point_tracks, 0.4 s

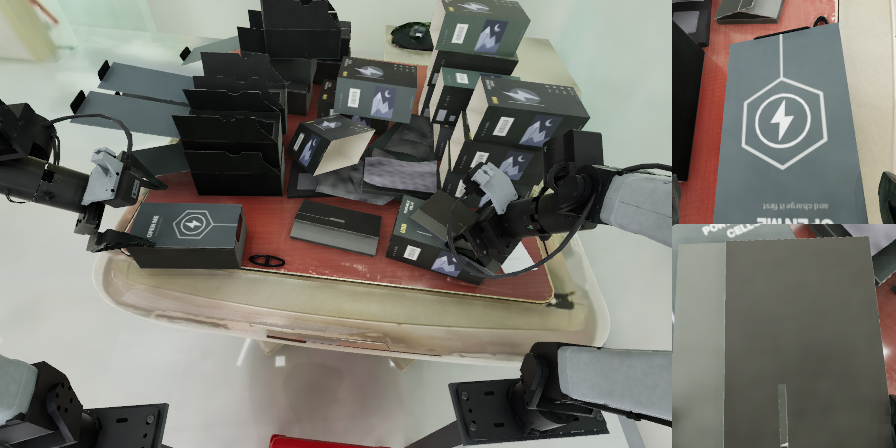R 232 8 607, -46 15 87, 69 -55 46, 98. L -296 -18 556, 68 27 68, 1 93 -37, 98. Camera 555, 4 -62 -79
0: (533.7, 217.0, 0.503)
1: (449.9, 248.4, 0.580)
2: (484.5, 210.7, 0.635)
10: (60.9, 187.6, 0.474)
11: (144.9, 248.0, 0.534)
12: (158.9, 180.5, 0.578)

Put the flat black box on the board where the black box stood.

0: (533.7, 216.8, 0.503)
1: (449.9, 248.4, 0.580)
2: (484.4, 210.6, 0.635)
10: (60.6, 190.2, 0.475)
11: (144.1, 250.2, 0.536)
12: (158.3, 182.5, 0.579)
